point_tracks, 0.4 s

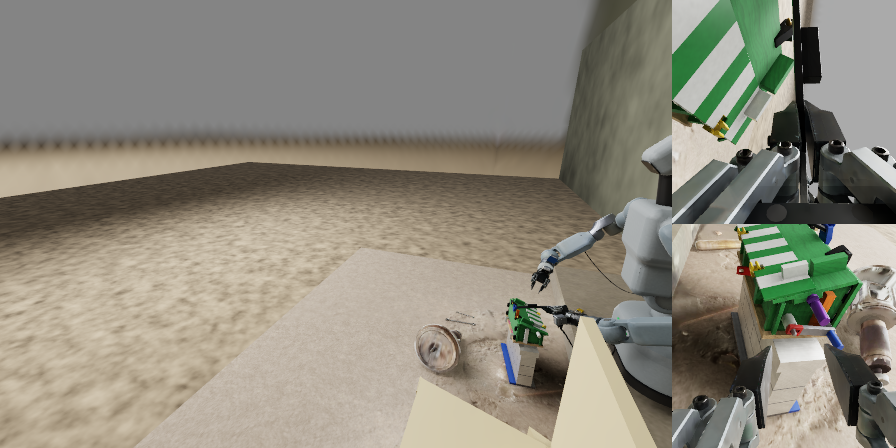R 1125 372 1904, -63 56 -54, -78 -46 43, 36. L 1021 412 1671, -43 -11 90, -17 -96 -21, 5. Camera 1219, 0 -96 -28
0: (542.0, 276.3, 1.968)
1: (540.9, 292.8, 1.891)
2: (530.6, 287.4, 1.916)
10: (567.8, 316.1, 1.563)
11: (542.3, 305.1, 1.668)
12: (542.6, 309.7, 1.673)

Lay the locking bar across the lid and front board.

0: (538.9, 273.4, 1.931)
1: (540.0, 292.8, 1.864)
2: (530.4, 287.5, 1.872)
10: (567.8, 316.1, 1.563)
11: (542.4, 305.6, 1.669)
12: (542.5, 309.3, 1.673)
